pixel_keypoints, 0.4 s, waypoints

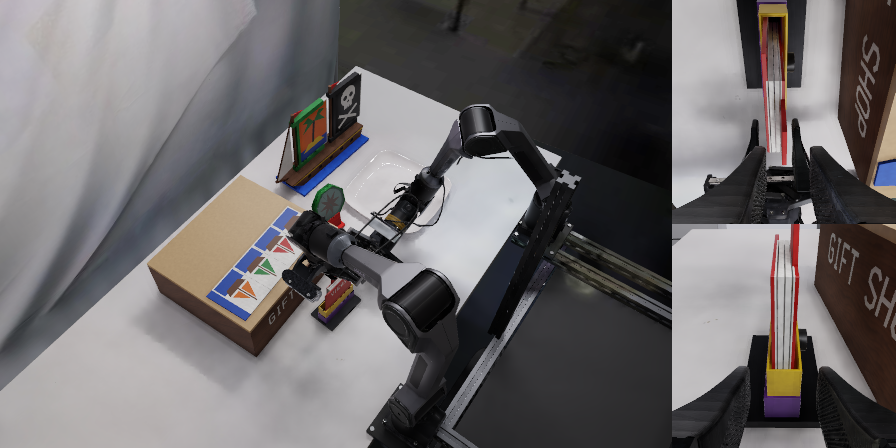R 47 110 1297, -63 74 -23, -76 -52 40, 36. L -6 91 1186, 18 35 92, -76 -54 36, 24. Camera 1158, 0 -61 -79

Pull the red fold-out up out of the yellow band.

R547521500524590501507572499 L486547528494566523507581524
